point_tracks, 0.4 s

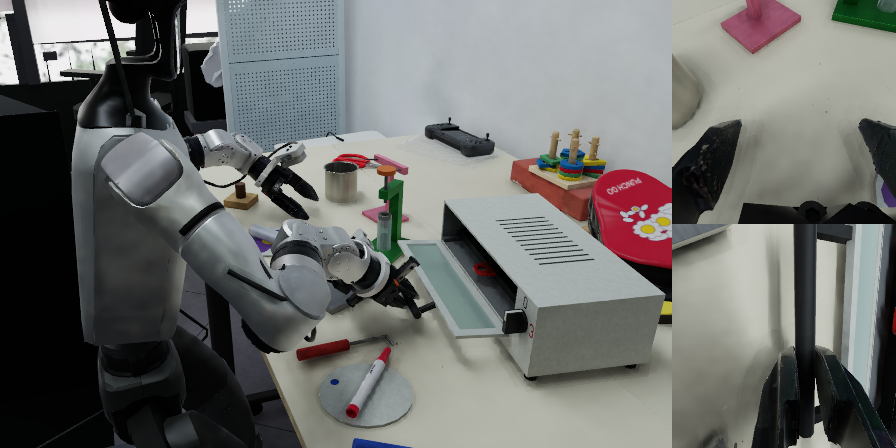R 108 110 901, 62 42 66, 68 -70 -20, 11. L -53 -36 1213, 79 60 9, -22 42 -88, 83. Camera 510, 0 -91 -42
0: (361.0, 268.7, 0.822)
1: (402.4, 306.7, 0.904)
2: (417.7, 292.0, 0.898)
10: (259.6, 168.2, 1.202)
11: (301.8, 216.4, 1.167)
12: (315.4, 196.0, 1.258)

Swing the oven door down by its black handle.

0: (361.7, 273.1, 0.825)
1: (401.7, 311.2, 0.908)
2: (415.7, 298.3, 0.903)
